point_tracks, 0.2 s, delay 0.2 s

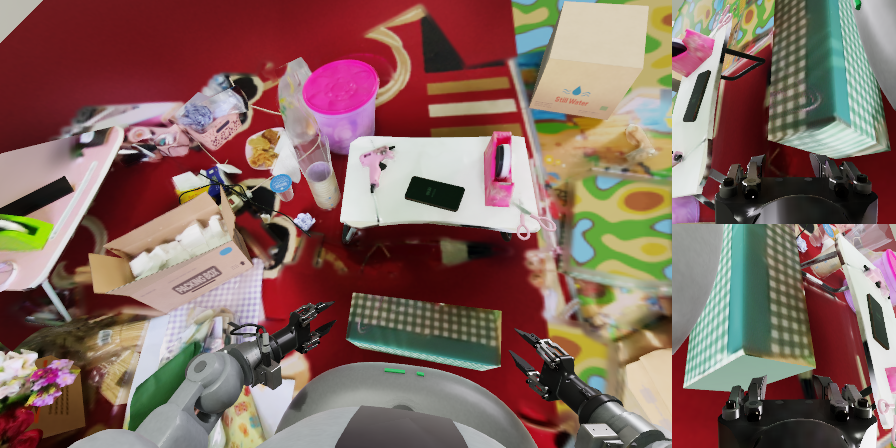R 374 247 698, -22 -28 93, 7 -96 -28, 52. L -10 210 793, 69 -23 69, 5 96 27, 49. Camera 1013, -17 -48 -86
0: (566.1, 385.4, 0.586)
1: (512.6, 357.7, 0.708)
2: (520.2, 328.0, 0.688)
10: (292.1, 336.6, 0.711)
11: (332.3, 325.9, 0.803)
12: (330.8, 300.0, 0.784)

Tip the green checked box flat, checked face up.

0: (570.2, 389.5, 0.589)
1: (516.7, 359.7, 0.711)
2: (524.4, 331.0, 0.690)
10: (293.3, 336.1, 0.717)
11: (332.5, 326.2, 0.810)
12: (332.1, 300.9, 0.791)
